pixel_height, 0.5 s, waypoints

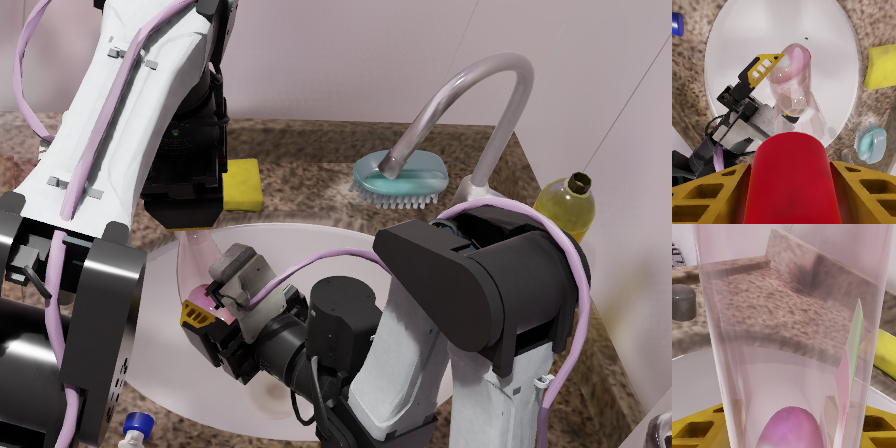R 78 813 643, -69 26 67, 59 -33 74, 41. L 36 624 598, 22 95 20, -12 -18 98, 38. Camera 856, 18 72 67, 97 -25 0

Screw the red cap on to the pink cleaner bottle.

R210294043499501500483 L193207202504500499496
